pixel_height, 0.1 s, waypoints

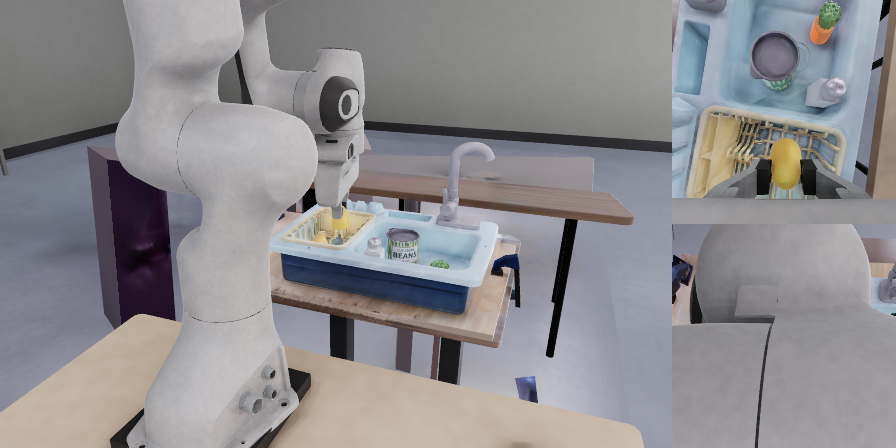R 5 332 910, 0 100 0, -23 0 -97, 24. Camera 467, 0 37 93, 100 1 0

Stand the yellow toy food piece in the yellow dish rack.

R339226096500502500495
